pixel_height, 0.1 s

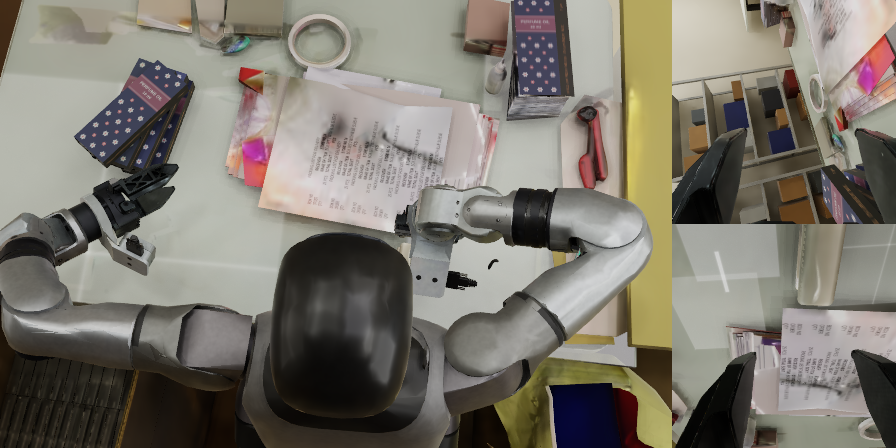R 120 1048 351, 2 98 19, -99 -1 14, 56. L -217 1010 408, 78 26 57, -27 96 -7, 62. Camera 1166, 0 95 33, 100 0 0

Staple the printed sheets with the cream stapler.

R428229128490497506499 L169181155500500500501
